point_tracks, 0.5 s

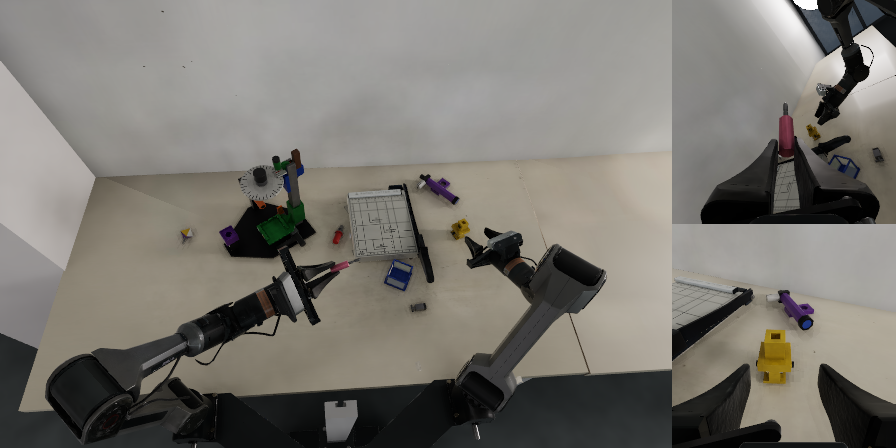R 393 35 1107, -38 -55 74, 91 -36 20, 56. L -11 93 806, 87 -41 28, 38 91 16, 13. Camera 992, 0 -53 -85
0: (508.7, 263.9, 1.018)
1: (466.5, 242.0, 1.099)
2: (489.6, 231.8, 1.114)
10: (276.3, 297.8, 0.773)
11: (333.5, 277.3, 0.809)
12: (327.4, 262.9, 0.804)

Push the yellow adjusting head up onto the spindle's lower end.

0: (499.3, 263.0, 1.041)
1: (458.5, 241.6, 1.122)
2: (481.0, 232.1, 1.139)
10: (276.3, 297.9, 0.773)
11: (332.3, 274.6, 0.808)
12: (328.5, 265.7, 0.805)
